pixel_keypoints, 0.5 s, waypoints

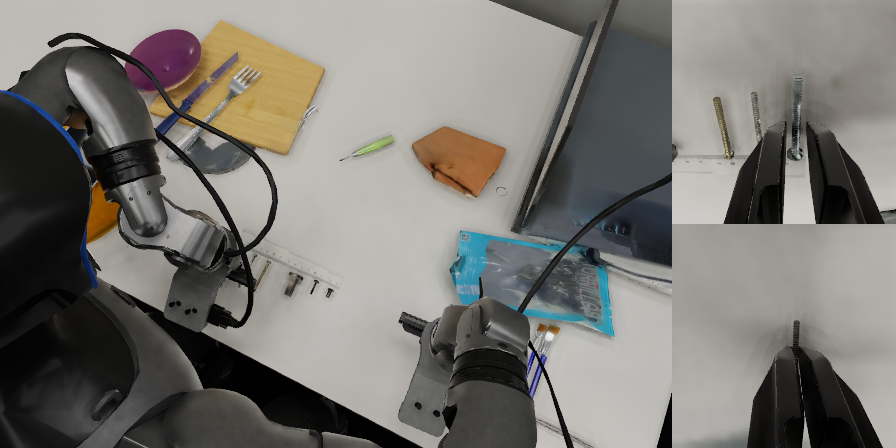R 122 162 733, 0 34 94, -92 -36 13, 3. L -136 52 773, 5 22 98, -92 -38 13, 11. Camera 756, 0 -35 -94

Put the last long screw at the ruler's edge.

R623672470610702475596693475 L368529474383548478402560478
